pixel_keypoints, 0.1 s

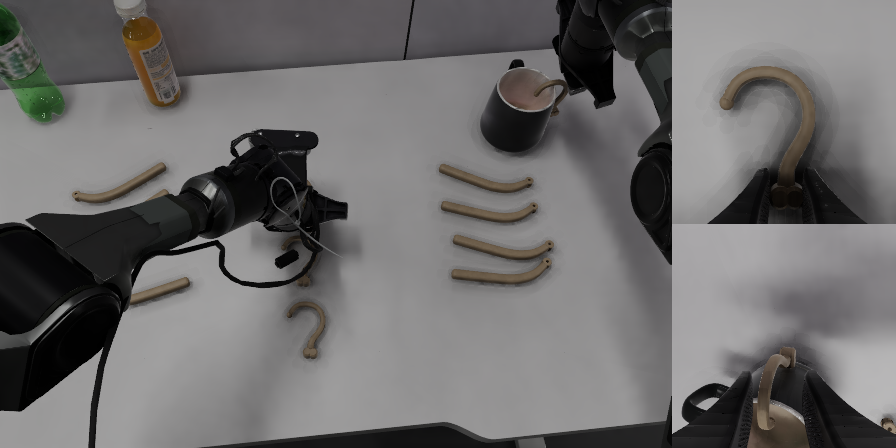R 320 -198 787, 20 20 96, 24 94 -25, 26. L -52 -12 806, 8 12 99, 99 6 -9, 17. Camera 714, 0 -49 -87

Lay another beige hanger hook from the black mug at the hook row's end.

R757211500731260499742301501 L447467502469489503454488501
